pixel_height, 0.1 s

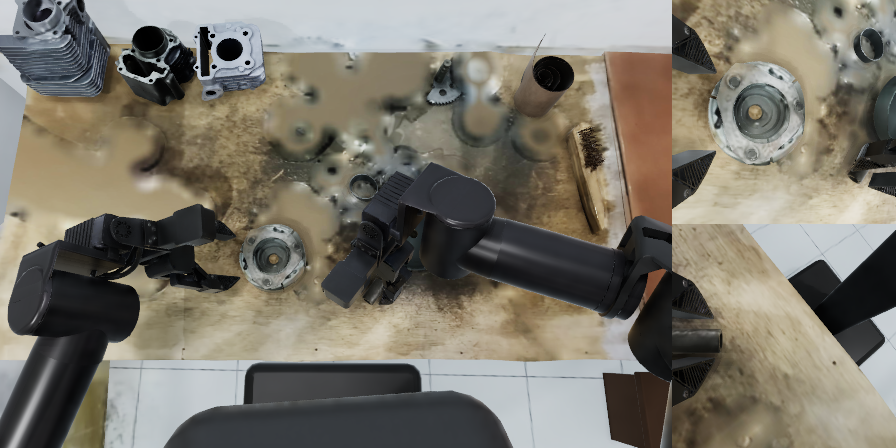R 68 826 108, -2 95 -31, -80 18 58, 35. L -183 797 161, 49 87 7, 15 0 -99, 70. Camera 853, 0 96 27, 100 0 0

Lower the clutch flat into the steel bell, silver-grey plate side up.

R371283064501503502501 L231259056500500500499
